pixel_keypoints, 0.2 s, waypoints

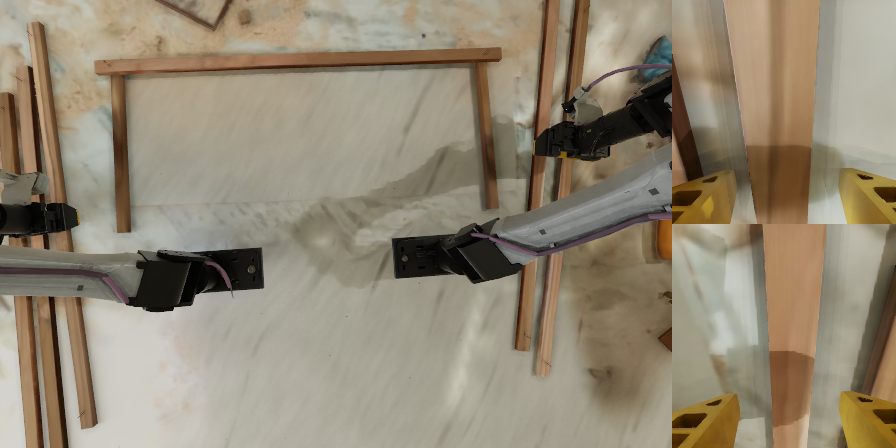R 499 -167 650, -5 5 100, 99 9 4, 52. L -630 -5 643, -2 4 100, 99 -16 2, 52. Camera 674, 3 -4 -100

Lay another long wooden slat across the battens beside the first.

R766364496699390498732395496 L166491501241493501213499501
